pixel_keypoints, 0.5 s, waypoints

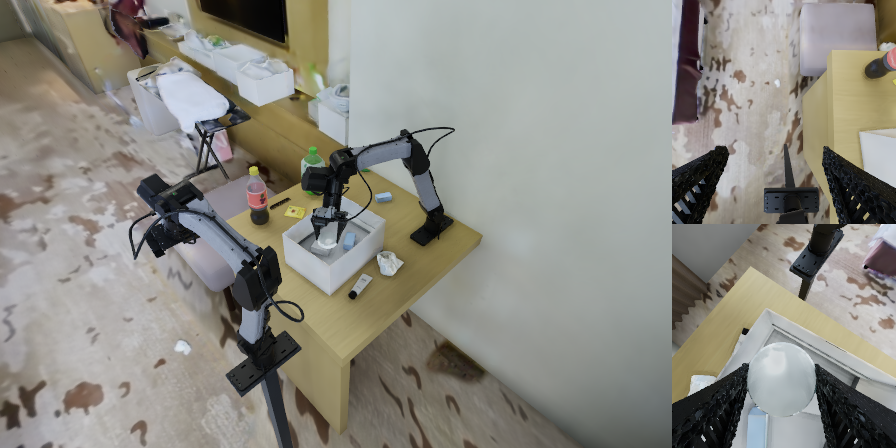R -26 44 1222, -12 98 14, -97 -14 18, 63. L -422 51 1028, -33 41 85, 75 -43 50, 94. Camera 1040, 0 -74 -67

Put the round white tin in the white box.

R494470501502529502479524500 L342501500
